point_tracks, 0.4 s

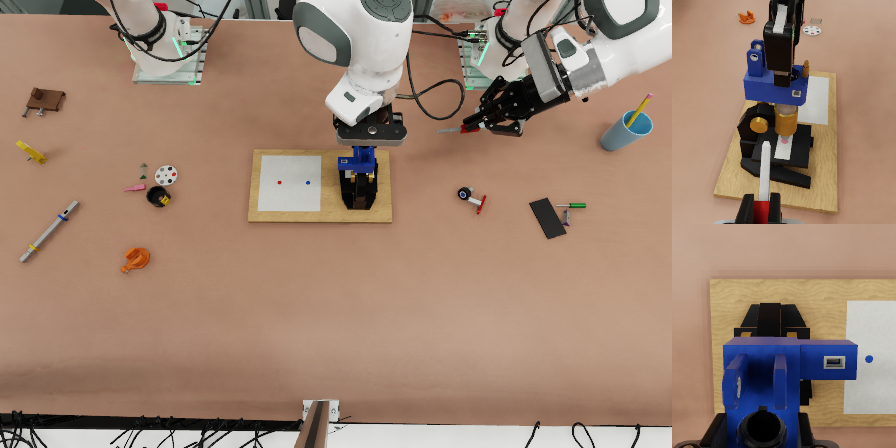R 63 -181 801, -1 32 95, -100 -2 0, 46. L 282 -209 756, -76 29 58, -13 -94 31, 13. Camera 936, 0 -32 -95
0: (369.6, 108.2, 0.688)
1: (379.3, 142.4, 0.801)
2: (349.4, 141.9, 0.801)
10: (533.0, 94.8, 0.686)
11: (469.2, 116.9, 0.761)
12: (473.1, 130.4, 0.751)

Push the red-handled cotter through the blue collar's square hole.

0: (369.4, 112.2, 0.699)
1: (369.9, 145.1, 0.812)
2: (358.2, 144.9, 0.812)
10: (533.0, 94.8, 0.686)
11: (469.9, 119.4, 0.759)
12: (472.3, 127.8, 0.752)
